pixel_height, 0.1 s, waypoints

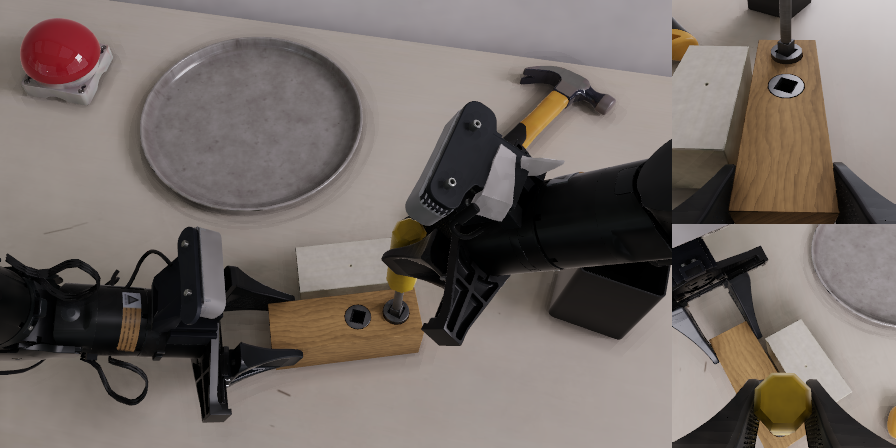R 56 458 251, -64 72 27, 41 3 91, 24. L -50 588 234, 87 48 14, 17 -1 -99, 48. Camera 632, 0 86 51, 100 0 0

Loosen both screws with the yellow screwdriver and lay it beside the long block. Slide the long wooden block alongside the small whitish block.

R405243180501478499476 L283329043500500500457
